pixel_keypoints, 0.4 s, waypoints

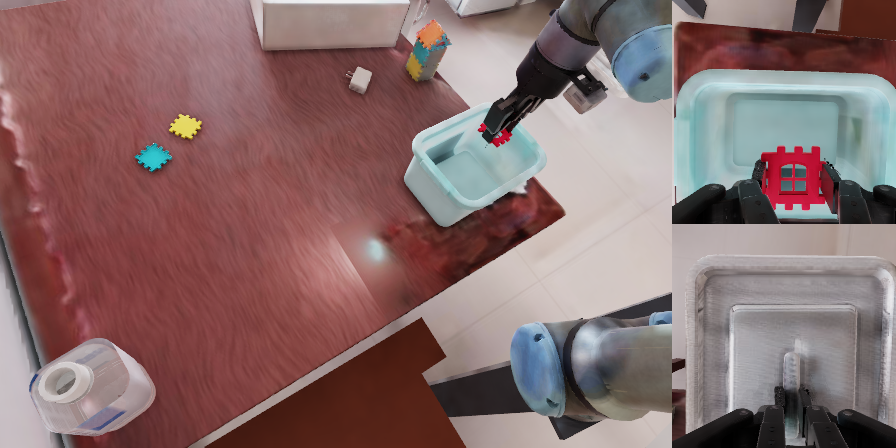R 545 -356 752, -17 43 89, 57 77 -27, 13. L 290 -167 718, -17 45 88, -81 45 -39, 47. Camera 686, 17 -45 -88

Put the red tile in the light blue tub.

R848132500785212498793223502 L666341638629406631639398608
